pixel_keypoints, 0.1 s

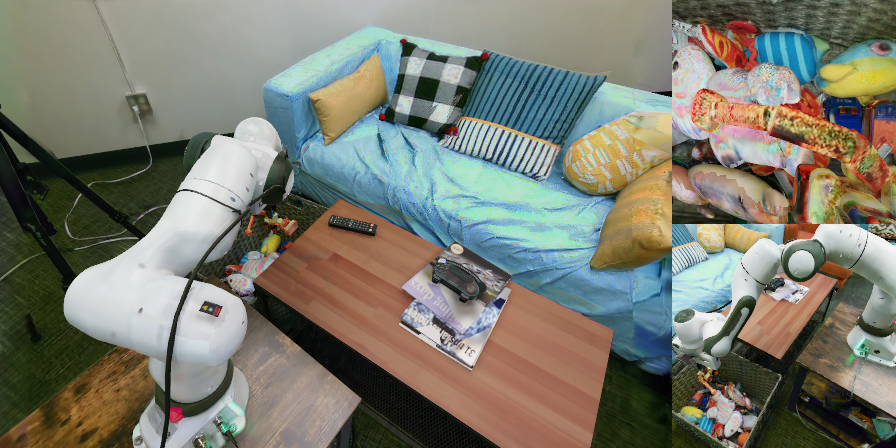R -243 -35 1367, -2 68 74, 47 -65 60, 20. Camera 1382, 0 -68 -73

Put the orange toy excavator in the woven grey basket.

R433448497436486501439481492
